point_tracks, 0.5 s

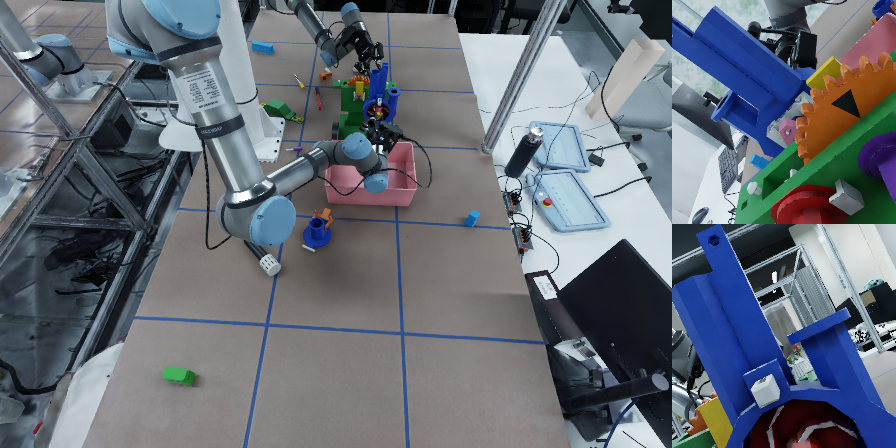R 151 -380 1245, 9 -82 56, 89 31 32, 23. L 155 -596 1366, 33 92 -23, -65 39 65, 45. Camera 1012, 0 -57 -82
0: (377.2, 141.4, 1.178)
1: (372.7, 116.0, 1.238)
2: (383.0, 120.9, 1.252)
10: (364.8, 48.4, 1.393)
11: (369.4, 78.3, 1.387)
12: (381.4, 67.2, 1.345)

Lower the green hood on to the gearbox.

0: (377.3, 142.5, 1.158)
1: (370.1, 115.4, 1.215)
2: (385.8, 122.8, 1.236)
10: (364.9, 48.4, 1.393)
11: (369.4, 78.3, 1.387)
12: (381.4, 67.2, 1.345)
